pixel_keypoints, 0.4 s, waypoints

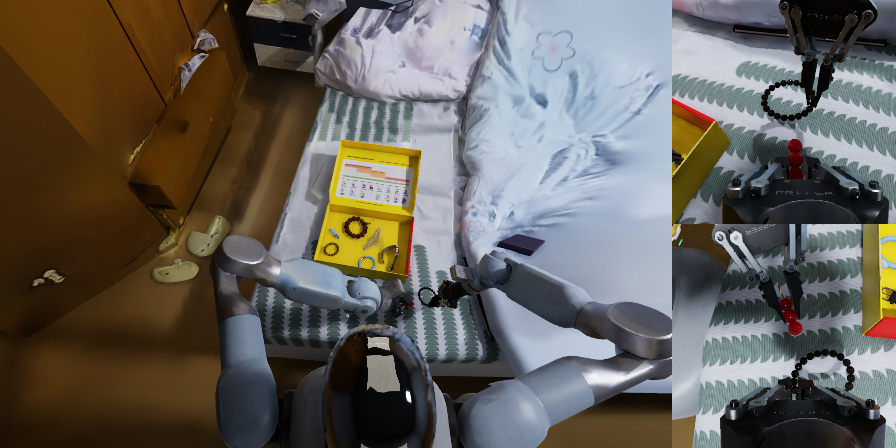R 317 272 1217, -42 51 75, 5 -82 58, 8. L 235 272 1217, 55 25 80, 29 84 -46, 17. Camera 1267, -2 -50 -87

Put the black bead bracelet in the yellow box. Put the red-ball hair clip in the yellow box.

R605550496584577503584569498 L538583484553587497549580489
